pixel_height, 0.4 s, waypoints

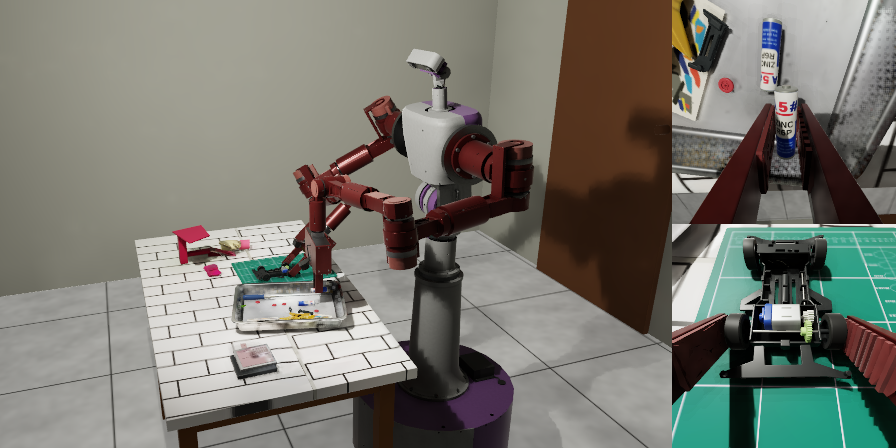R -147 824 1853, -68 69 -24, -34 0 94, 75. L -52 796 1648, 0 100 -1, -22 0 97, 13. Camera 847, 0 34 94, 100 0 0

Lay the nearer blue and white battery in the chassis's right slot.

R290267023500500500494 L318277084500500500494
